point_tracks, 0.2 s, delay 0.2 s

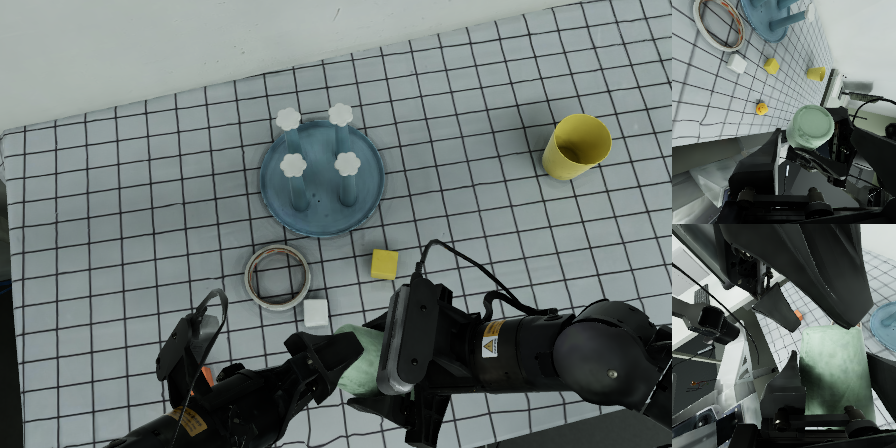R 33 135 539, -71 23 67, 21 -84 50, 66. L -13 132 506, 67 -21 71, 48 -61 -63, 89. Camera 778, -3 -28 -96
0: (480.5, 355.9, 0.459)
1: (362.2, 409.7, 0.518)
2: (378.1, 322.8, 0.561)
10: (211.1, 433.2, 0.421)
11: (351.6, 341.5, 0.472)
12: (294.8, 395.3, 0.541)

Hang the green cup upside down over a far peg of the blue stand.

0: (480.4, 355.7, 0.459)
1: (362.7, 406.8, 0.519)
2: (377.8, 325.1, 0.560)
10: (244.0, 414.6, 0.445)
11: (374.0, 328.2, 0.495)
12: (317.4, 380.6, 0.564)
